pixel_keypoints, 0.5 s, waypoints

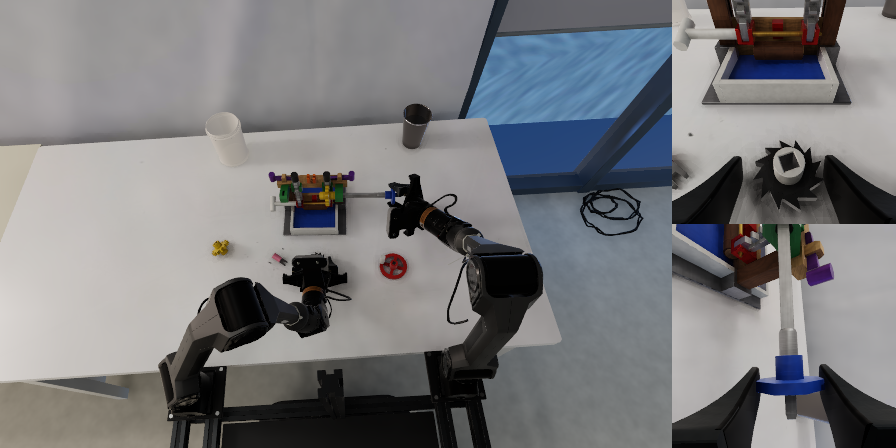R 149 -75 1005, -50 -45 74, -1 -86 -52, 46. L -53 102 1045, 0 -51 86, 100 -1 0, 65. Camera 979, -3 -49 -87

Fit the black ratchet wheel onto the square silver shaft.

R588486500557463488557452512 L478599501490555500473556501
